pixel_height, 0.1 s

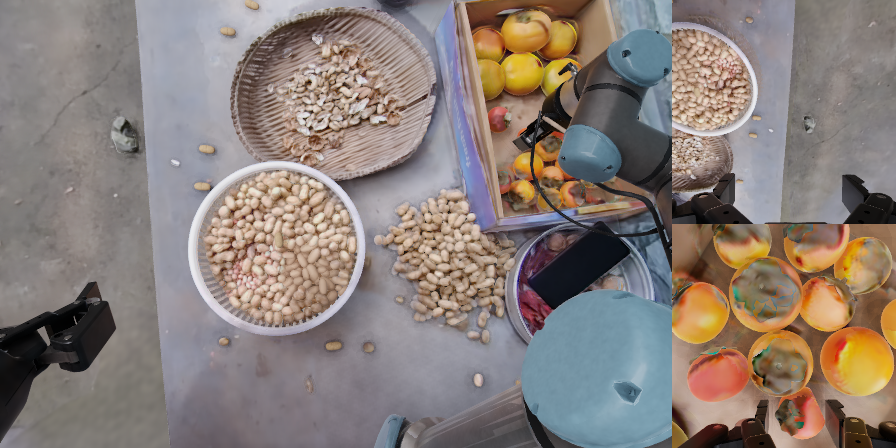R 435 852 294, 0 100 0, -77 0 -64, 50. L -236 457 -10, -8 88 47, -99 -1 -15, 87. Camera 884, 7 99 14, 100 -7 0

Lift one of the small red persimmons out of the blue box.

R528136028500500500500
